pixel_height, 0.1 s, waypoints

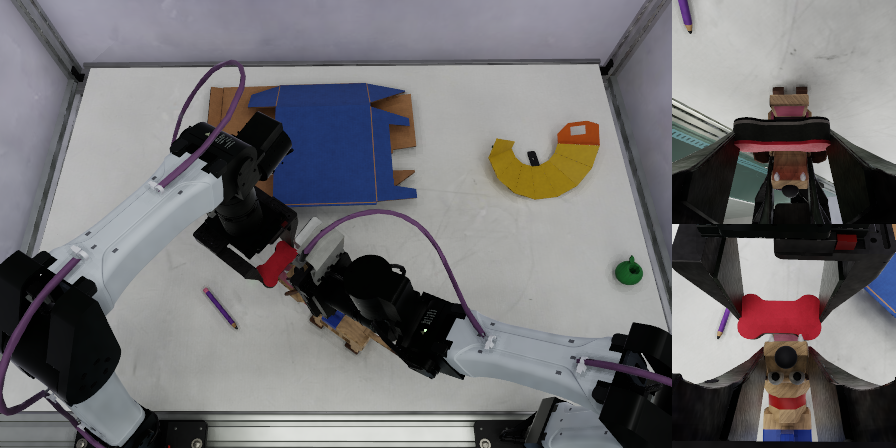R -65 725 259, -77 32 56, 59 1 81, 32. L -109 736 285, 1 100 -3, 62 2 79, 67. Camera 869, -1 91 42, 100 1 0

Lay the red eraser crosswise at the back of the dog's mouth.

R299271144500501500494 L270256137503499498493
